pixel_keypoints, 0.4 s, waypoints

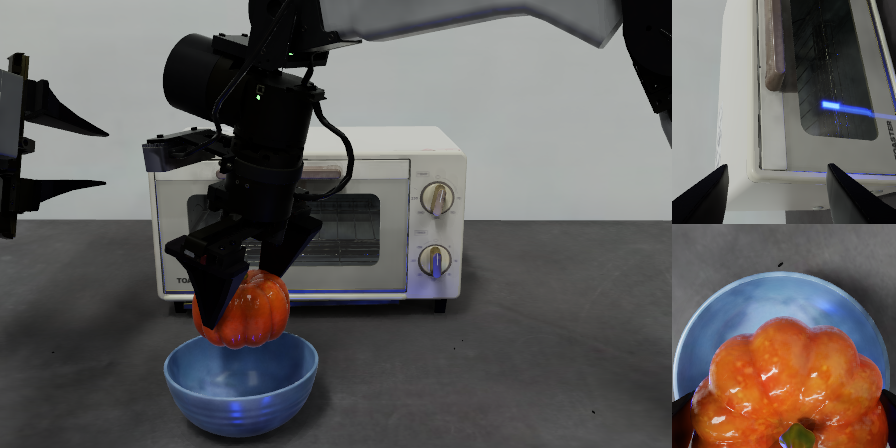R -82 64 588, -22 90 38, 44 -26 86, 80. L -236 -65 667, 72 8 69, -5 100 -7, 45. Camera 339, 0 -96 -28

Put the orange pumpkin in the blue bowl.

R430419501385631532424594473 L136353518251454514269360504
